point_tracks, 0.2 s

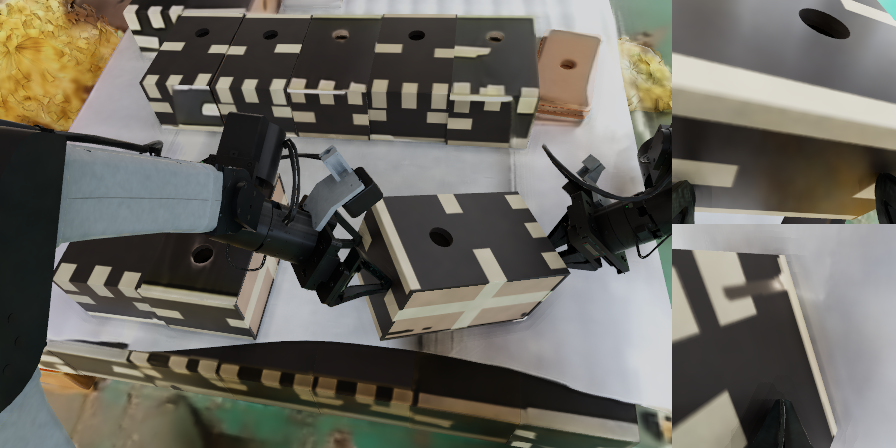R 266 42 672, -68 38 63, 72 50 48, 0. L 35 42 607, 80 29 52, 32 52 -79, 89. Camera 659, -11 -58 -81
0: (633.9, 221.1, 0.597)
1: (534.3, 252.5, 0.667)
2: (542.5, 259.6, 0.677)
10: (278.2, 230.8, 0.545)
11: (383.7, 287.4, 0.564)
12: (349.7, 234.5, 0.650)

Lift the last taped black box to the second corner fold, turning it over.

0: (620.0, 215.2, 0.582)
1: (516.4, 244.2, 0.647)
2: (523.8, 251.6, 0.658)
10: (286.6, 234.6, 0.551)
11: (391.7, 296.1, 0.554)
12: (368.4, 238.5, 0.643)
